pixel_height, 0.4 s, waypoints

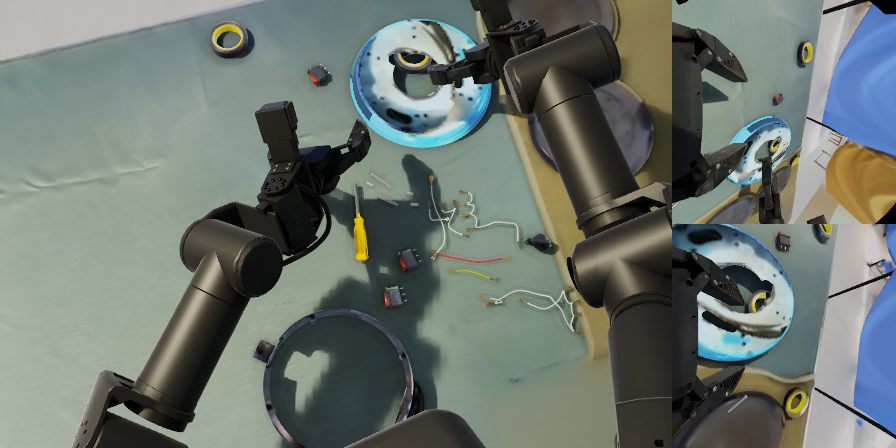R 210 1028 638, -28 82 51, 88 0 48, 102. L -11 979 481, 22 56 80, 94 -35 -2, 103. Camera 1044, 0 95 31, 100 0 0

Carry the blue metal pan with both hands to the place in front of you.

R458056011500500500452 L329127065500500500499
